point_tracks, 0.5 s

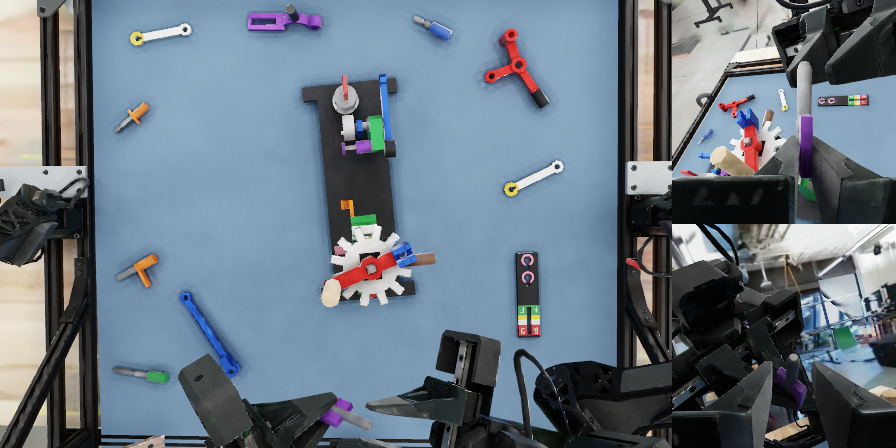R 34 166 352, -91 -31 -28, 25 -94 22, 23. L -11 160 373, 78 -42 47, 28 90 34, 6. Camera 697, -3 2 -100
0: (495.0, 449.5, 0.386)
1: (371.4, 453.1, 0.348)
2: (383.6, 398.5, 0.357)
10: (194.9, 507.5, 0.317)
11: (327.8, 418.7, 0.378)
12: (319.4, 396.6, 0.369)

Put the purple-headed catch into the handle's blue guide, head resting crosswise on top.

0: (489.7, 447.9, 0.384)
1: (364.9, 452.0, 0.345)
2: (377.3, 396.5, 0.355)
10: (194.9, 507.5, 0.317)
11: (326.9, 416.3, 0.377)
12: (320.4, 399.1, 0.370)
